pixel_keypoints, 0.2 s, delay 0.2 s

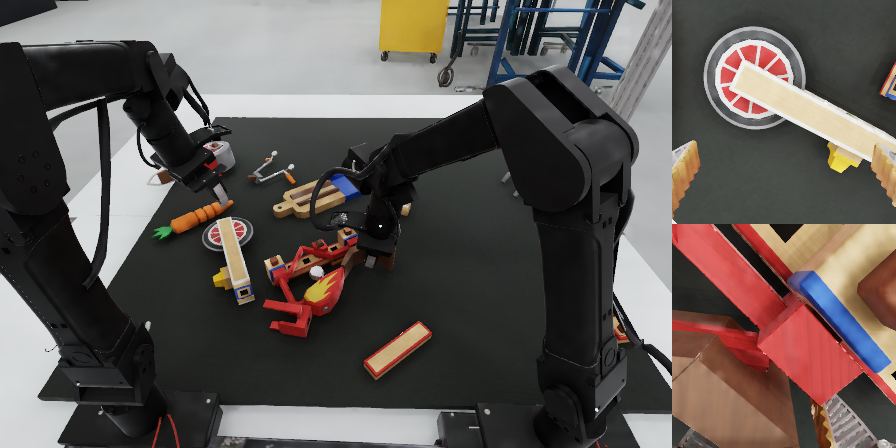R 72 63 733, -9 64 76, 25 -73 64, 29. L -238 -61 662, 19 59 78, 77 40 -49, 88. Camera 566, -1 -75 -66

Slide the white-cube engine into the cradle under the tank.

R555432402542512424548487418 L332380511383474511346442504
